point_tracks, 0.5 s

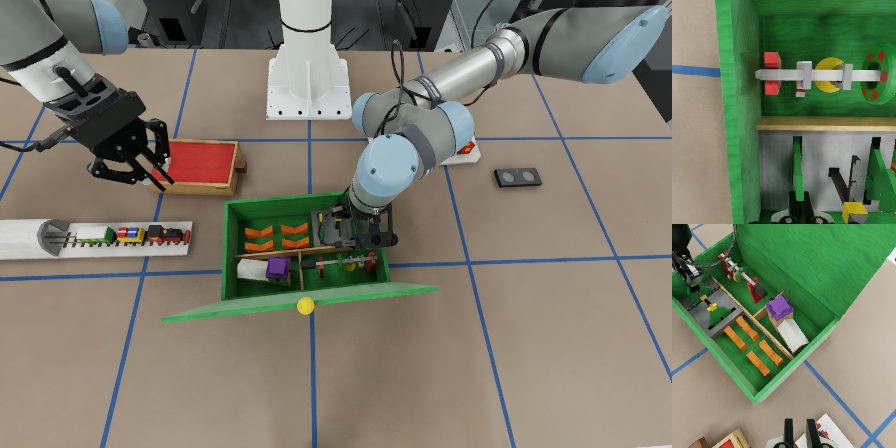R -305 -76 518, 23 58 78, -61 71 -35, 15. L 47 -18 695, -8 21 98, -99 10 -10, 6. Camera 707, 5 -42 -91
0: (105.0, 122.8, 0.425)
1: (170.3, 174.3, 0.525)
2: (154.0, 187.5, 0.512)
10: (364.7, 201.9, 0.578)
11: (350.5, 216.8, 0.694)
12: (361.4, 215.8, 0.696)

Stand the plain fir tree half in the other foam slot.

0: (104.8, 122.8, 0.425)
1: (170.3, 174.3, 0.525)
2: (153.8, 187.7, 0.512)
10: (364.5, 203.9, 0.584)
11: (351.2, 217.8, 0.700)
12: (359.5, 217.0, 0.702)
